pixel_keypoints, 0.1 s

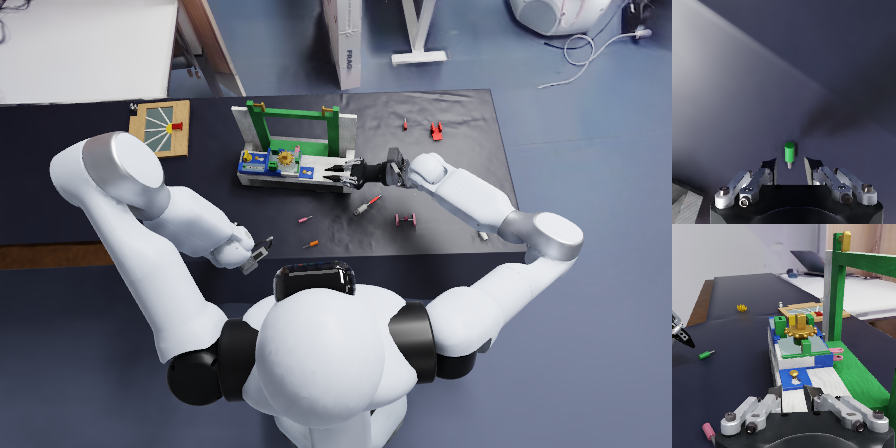R -27 -149 1173, -92 -5 39, 21 -91 36, 23. L -328 27 1179, -31 -7 95, -78 59 -21, 29. Camera 1167, -1 -34 -94

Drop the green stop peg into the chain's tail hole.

R529425500490436499493414501 L392518515381521513398503514
